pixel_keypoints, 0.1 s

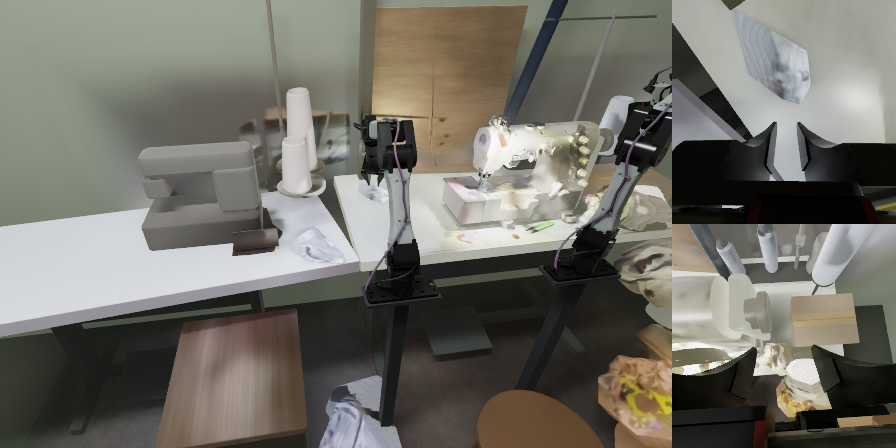R 952 -283 1211, -11 0 99, 99 -7 11, 87. L 142 -158 1415, 15 46 87, 96 15 -24, 31. Camera 767, -1 -82 -57

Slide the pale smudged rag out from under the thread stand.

R833354500 L537409526545436524535434524
